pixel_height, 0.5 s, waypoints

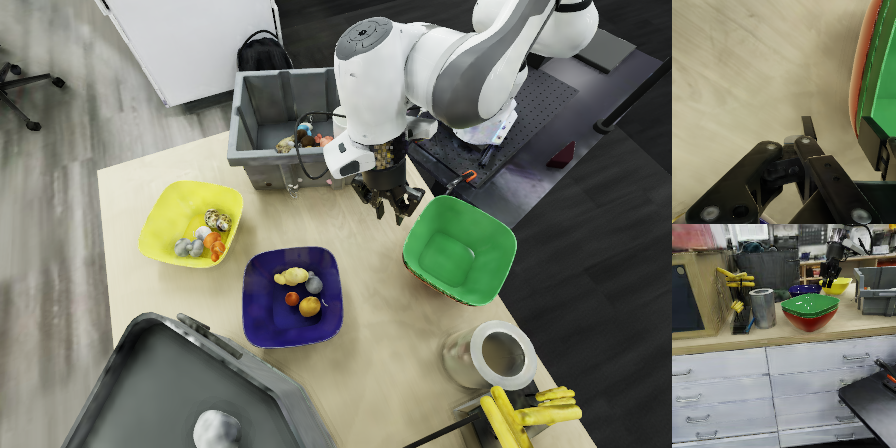R 107 558 294, 21 96 -18, 84 -28 -47, 38. Camera 703, 0 90 44, 100 0 0

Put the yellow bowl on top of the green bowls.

R284220139527475553501
